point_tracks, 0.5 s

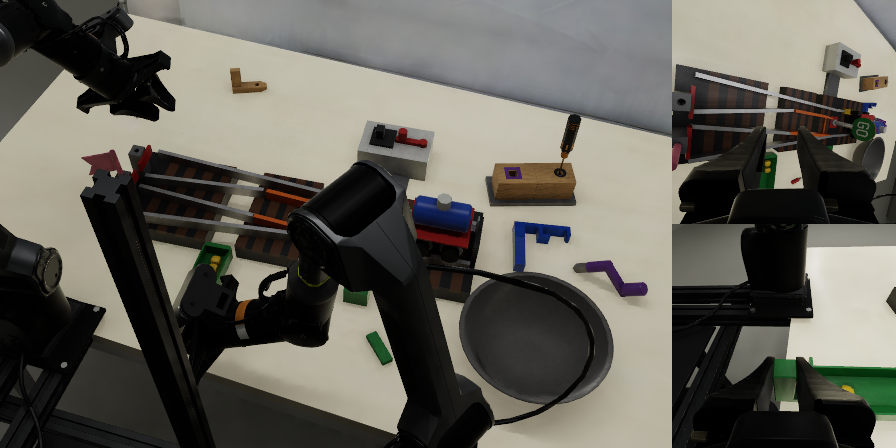R -222 146 1030, -85 17 49, 24 -71 66, 18. L -254 -170 1103, 56 35 75, 83 -30 -47, 28. Camera 960, 0 -63 -78
0: (241.1, 323.2, 0.971)
1: (164.7, 344.0, 1.017)
2: (175.6, 321.4, 1.042)
10: (92.6, 63.3, 1.013)
11: (171.2, 99.7, 1.092)
12: (147.2, 112.2, 1.114)

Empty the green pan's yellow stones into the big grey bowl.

0: (239.6, 295.2, 0.933)
1: (162.4, 311.6, 0.985)
2: (168.4, 299.6, 0.998)
10: (92.6, 63.2, 1.013)
11: (171.2, 99.7, 1.092)
12: (147.1, 112.2, 1.114)
